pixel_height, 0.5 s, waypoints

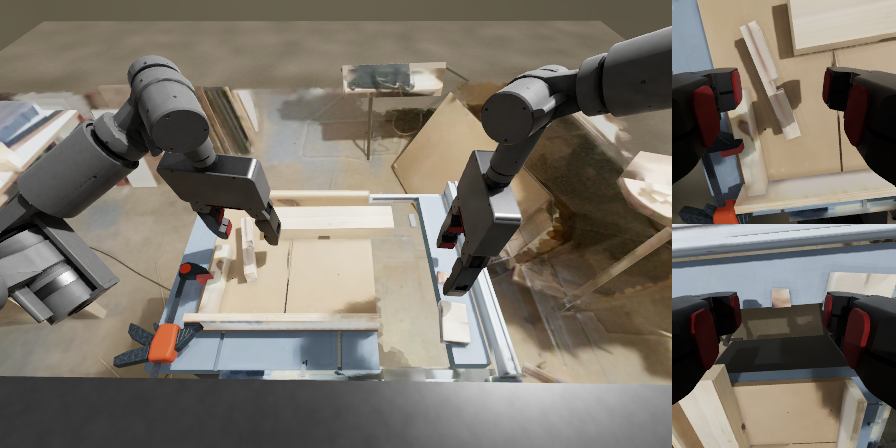R 273 668 404, -1 100 1, -8 1 -100, 106. L -218 644 482, 2 98 20, 98 2 -19, 106. Base. Camera 740, 0 78 62, 100 0 0

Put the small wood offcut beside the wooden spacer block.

R449265072500500500499 L247232095500501500499 B500500500
